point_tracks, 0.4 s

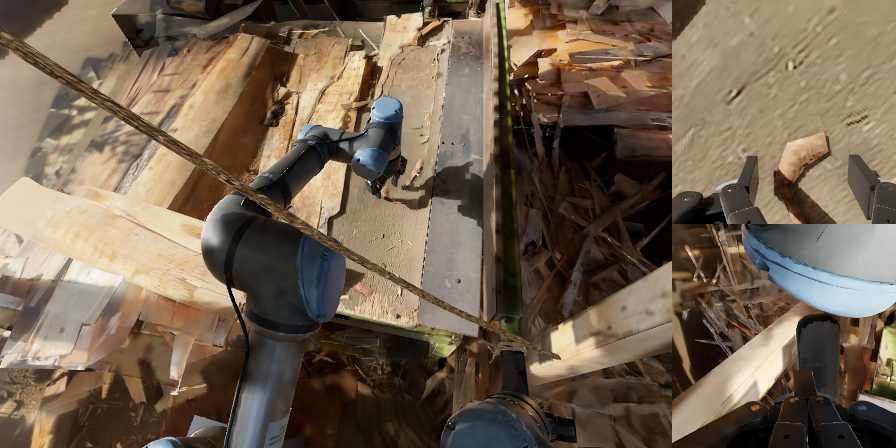R 289 291 507, 54 33 77, -83 10 55, 0. L 157 -107 1035, 12 51 85, 79 -57 23, 62. Camera 861, -12 -51 -85
0: (515.1, 424.5, 0.415)
1: (532.8, 415.7, 0.501)
2: (517.7, 412.8, 0.512)
10: (386.6, 163.9, 0.933)
11: (396.0, 182.5, 1.044)
12: (376.1, 196.8, 1.025)

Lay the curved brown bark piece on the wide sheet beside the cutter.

0: (515.2, 424.8, 0.415)
1: (532.8, 415.8, 0.502)
2: (517.9, 413.0, 0.513)
10: (386.5, 165.4, 0.938)
11: (395.9, 183.8, 1.050)
12: (376.1, 198.0, 1.030)
